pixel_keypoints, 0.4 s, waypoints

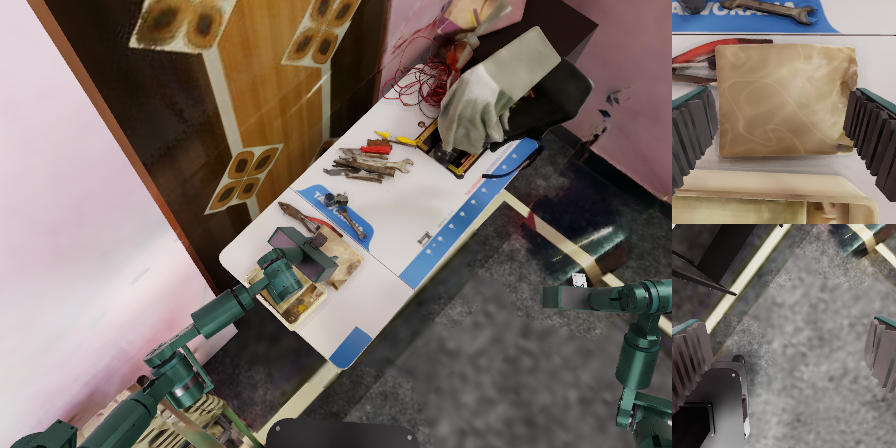R 502 169 1243, 0 15 99, 100 7 -1, 80. L -35 68 1414, 34 -1 94, 74 62 -26, 68. Camera 1430, 2 -40 -92

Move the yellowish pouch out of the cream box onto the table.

R749613500 L426573483458594485432556487
